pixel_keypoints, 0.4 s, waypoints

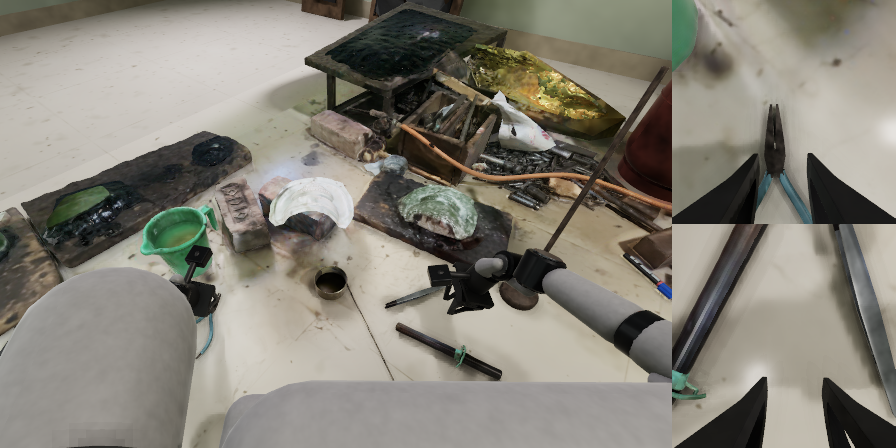R 265 186 770, -34 66 66, -2 -71 70, 35. L -300 174 780, 12 25 96, 97 17 -17, 29. Base. Camera 741, 0 -69 -72

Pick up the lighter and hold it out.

R681664359637709392641670398 L344608500384614499363607501 B500500500
